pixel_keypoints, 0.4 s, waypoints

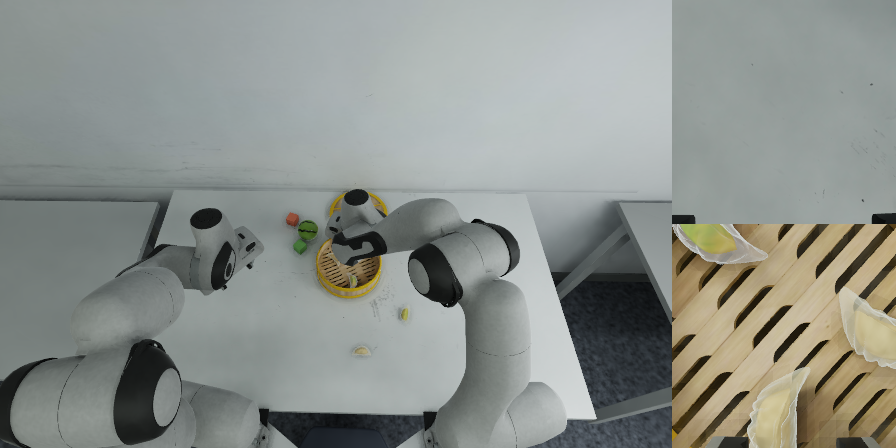R 62 84 1312, 2 57 82, -91 -33 25, 38. L -282 145 1086, 2 56 83, 71 -59 39, 78. Camera 1185, -2 -56 -83

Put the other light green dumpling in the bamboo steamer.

R531508440539545443518533446 L390545501415560501387593500
